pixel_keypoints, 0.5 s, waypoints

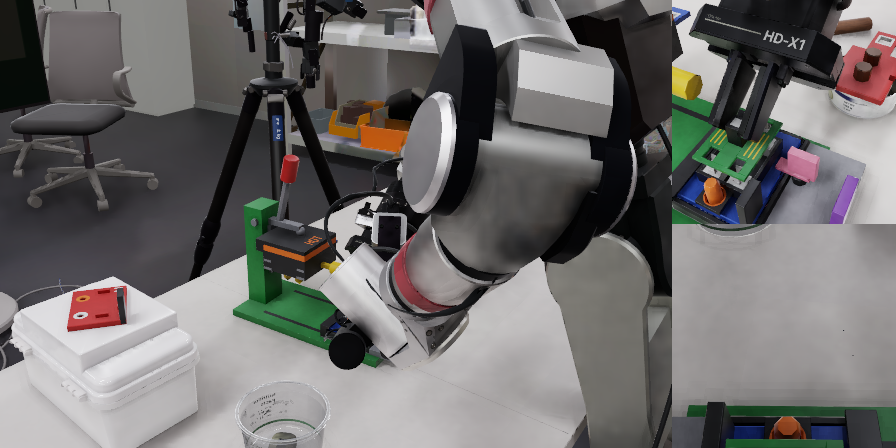R 48 103 1047, -44 80 -41, -84 -21 50, 14. L 69 94 883, 8 3 100, 100 3 -8, 60. Camera 590, 0 -92 -39

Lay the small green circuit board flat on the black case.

R559511504535603506524597500 L550615500582606500520602500
